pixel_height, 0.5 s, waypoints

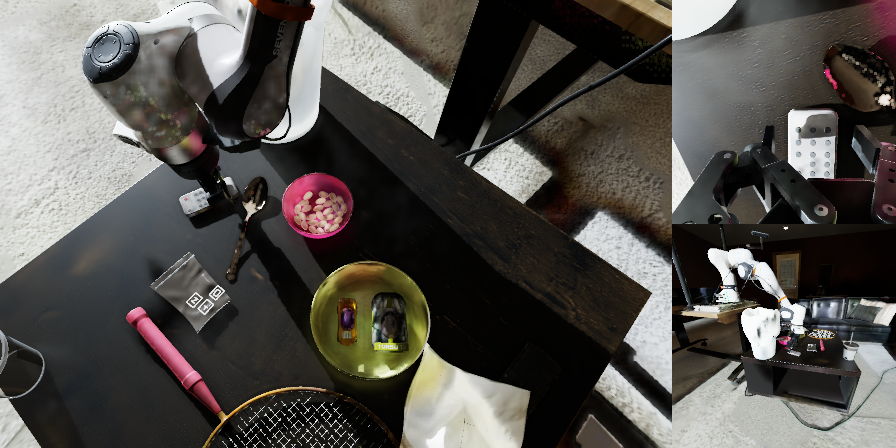R -202 662 408, 9 98 16, 45 10 -89, 70. Camera 682, 0 89 45, 100 0 0

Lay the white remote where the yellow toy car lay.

R220188015498498500499
